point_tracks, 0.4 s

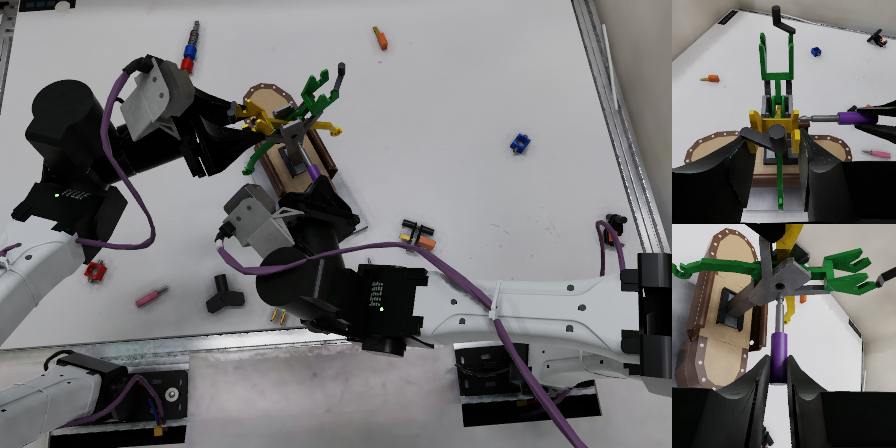R -26 -50 651, -26 -82 50, 64 -54 -55, 14. L -109 -127 633, 90 -39 20, 44 85 -30, 35. Camera 804, -1 -33 -94
0: (340.3, 266.1, 0.590)
1: (308.0, 193.0, 0.660)
2: (324.2, 177.8, 0.642)
10: (156.3, 157.9, 0.608)
11: (257.5, 140.1, 0.625)
12: (240.6, 105.7, 0.641)

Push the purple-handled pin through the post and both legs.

0: (340.1, 266.1, 0.590)
1: (311.0, 189.8, 0.656)
2: (320.6, 180.9, 0.645)
10: (154.4, 160.1, 0.611)
11: (249.8, 131.2, 0.632)
12: (243.6, 118.6, 0.638)
